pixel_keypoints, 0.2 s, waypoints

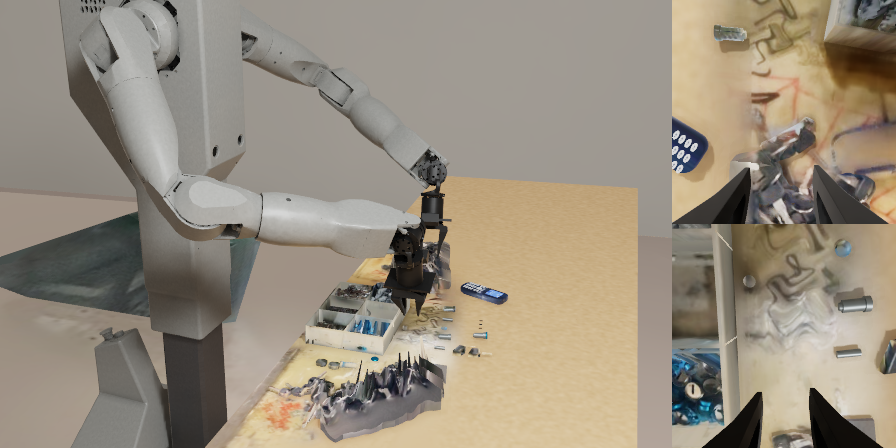R 170 194 1749, 9 82 57, 95 10 -30, 29. L 245 75 2027, -5 100 2, -99 -5 15, 38. Base. Camera 874, 0 -94 -34

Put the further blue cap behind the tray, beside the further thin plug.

R563573489554634490578640488 L596474500580542500605544500 B500500500
